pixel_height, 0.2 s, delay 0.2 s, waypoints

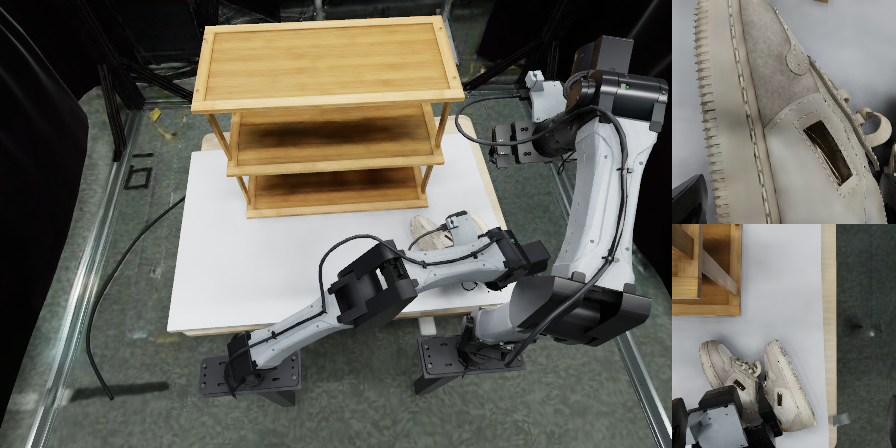R 312 536 440, -5 89 45, 100 1 10, 98. L 234 798 374, -22 76 62, 94 -1 34, 80. Camera 842, -2 87 49, 100 2 0

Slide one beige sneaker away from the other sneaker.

R520153306500501500500 L446252045497501501444
